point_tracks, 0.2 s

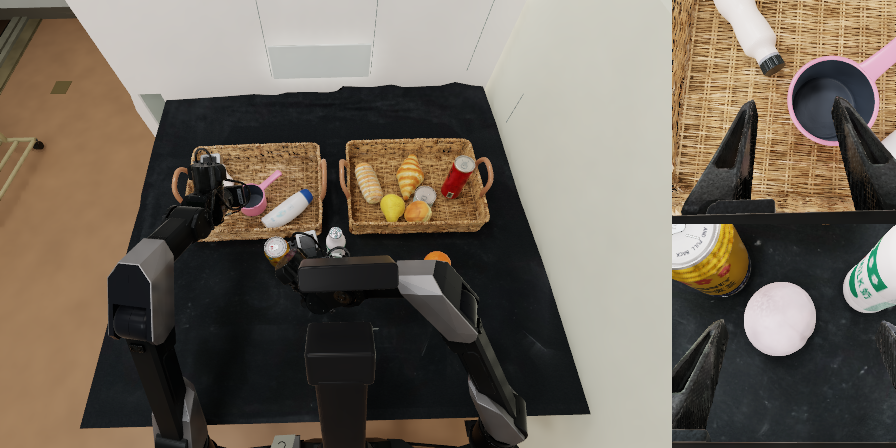R -57 98 829, -16 -23 96, 97 -22 11, 93. L -277 -85 886, -9 -33 94, 99 -12 5, 50. Camera 884, -1 -45 -89
0: (317.3, 284.6, 0.713)
1: (289.1, 270.3, 0.823)
2: (334.9, 259.5, 0.835)
10: (217.5, 203.8, 0.773)
11: (242.0, 189.5, 0.887)
12: (214.7, 192.6, 0.884)

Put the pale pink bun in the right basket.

0: (313.6, 285.8, 0.721)
1: (285.9, 272.3, 0.830)
2: (331.6, 260.7, 0.842)
10: (217.4, 203.8, 0.773)
11: (242.0, 189.5, 0.888)
12: (214.6, 192.6, 0.884)
